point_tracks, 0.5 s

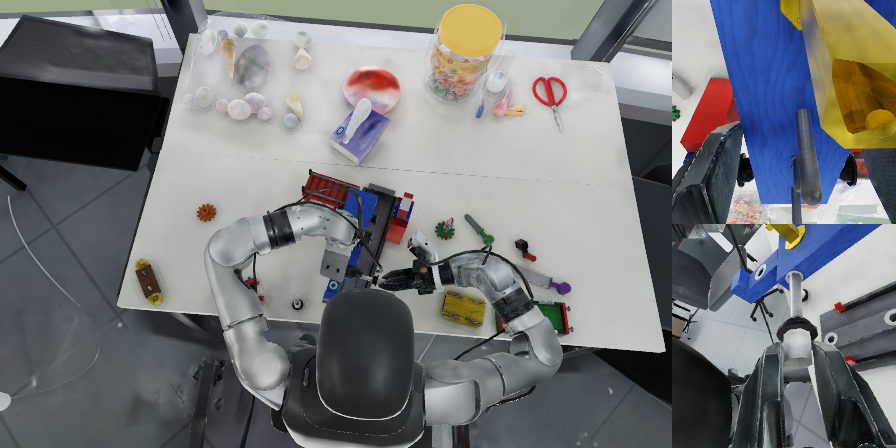R 97 115 895, -94 19 30, 20 -40 89, 16. L 28 24 922, 13 10 99, -94 -29 15, 61. Camera 993, 2 -39 -92
0: (445.9, 272.9, 0.860)
1: (383.8, 287.1, 0.879)
2: (385.7, 277.7, 0.911)
10: (342.9, 230.7, 0.804)
11: (330.9, 229.8, 0.928)
12: (368.8, 241.5, 0.916)

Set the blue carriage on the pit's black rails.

0: (459.8, 277.9, 0.859)
1: (397.9, 290.0, 0.889)
2: (398.9, 284.9, 0.906)
10: (339.1, 229.5, 0.806)
11: (328.0, 229.0, 0.929)
12: (359.5, 238.7, 0.922)
